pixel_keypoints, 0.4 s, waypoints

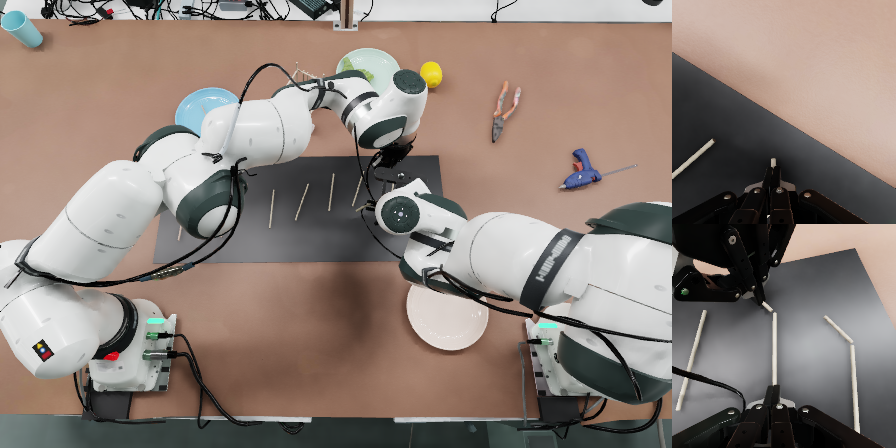R 145 -43 1085, 8 -8 99, 98 19 -7, 3. L 147 -155 1131, -1 36 93, 83 -51 21, 3. Camera 1017, 0 -36 -93

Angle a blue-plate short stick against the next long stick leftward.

R556480500551475500556478500 L558385499555418499550422500
